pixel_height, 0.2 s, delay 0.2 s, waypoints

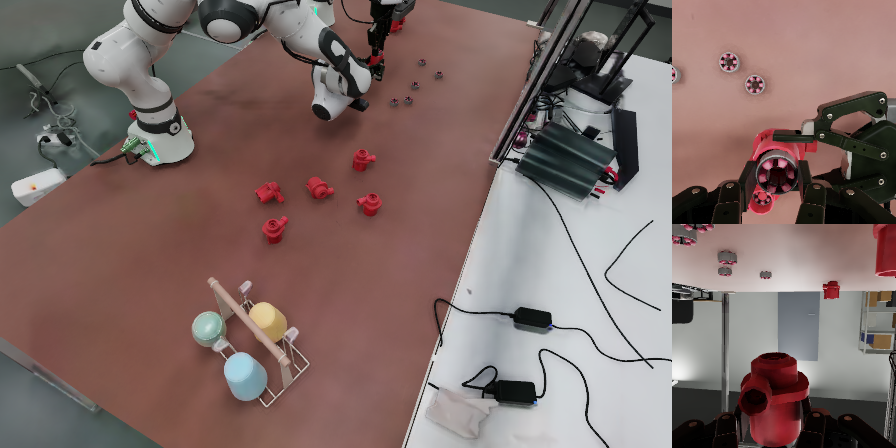R 184 677 1246, 54 -2 84, -84 3 54, 45. L 185 641 1251, 5 100 -3, -53 0 -85, 36. Camera 859, 5 80 60, 100 -6 0

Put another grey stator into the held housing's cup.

R375062177500500501461 L377049221501500501464
